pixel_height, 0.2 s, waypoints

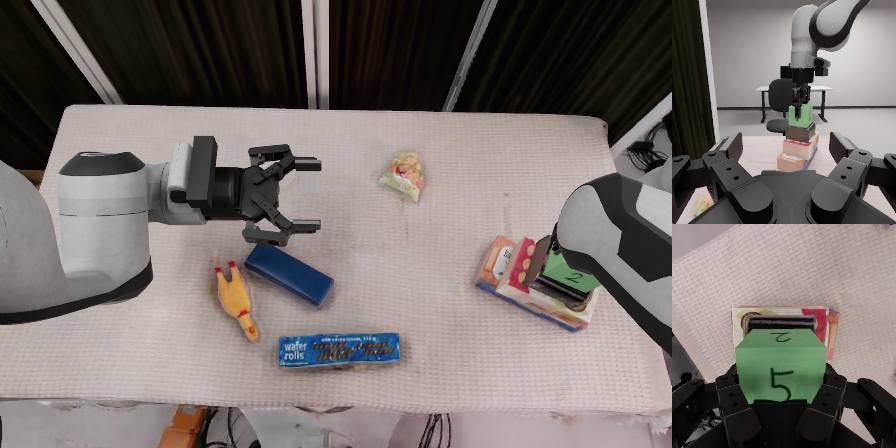R 390 660 218, 1 100 2, -90 0 43, 64. L -14 587 284, 100 0 0, 0 0 -100, 85. Camera 852, 2 93 38, 100 -2 0

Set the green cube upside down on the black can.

R584257192500500500466 L317194266500500500499
